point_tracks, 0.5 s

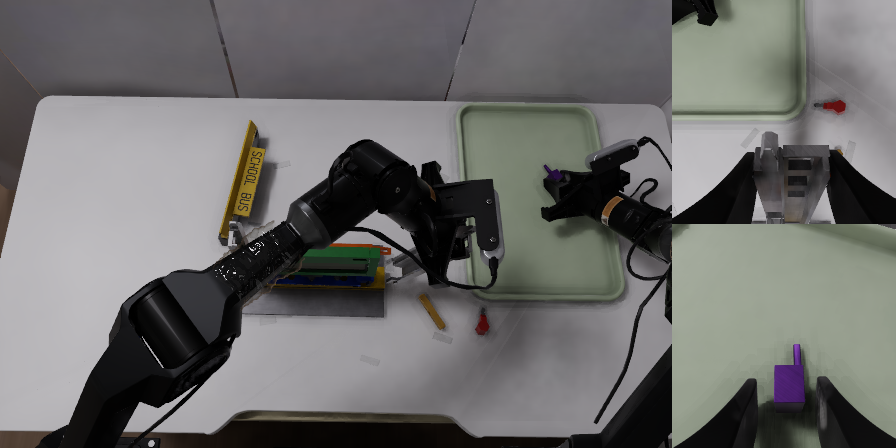R 391 -79 1012, -35 -43 83, 90 -40 18, 29. L 163 22 771, 54 33 78, -1 92 -38, 36. Camera 929, 1 -37 -93
0: (608.5, 206.8, 0.912)
1: (546.0, 184.8, 1.007)
2: (569.1, 174.0, 1.016)
10: (419.3, 209.1, 0.678)
11: (458.7, 259.8, 0.760)
12: (455.7, 220.9, 0.782)

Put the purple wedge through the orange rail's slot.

0: (608.5, 206.3, 0.911)
1: (553.0, 181.4, 1.010)
2: (562.4, 177.0, 1.013)
10: (419.3, 209.1, 0.678)
11: (457.8, 247.0, 0.767)
12: (456.7, 233.2, 0.775)
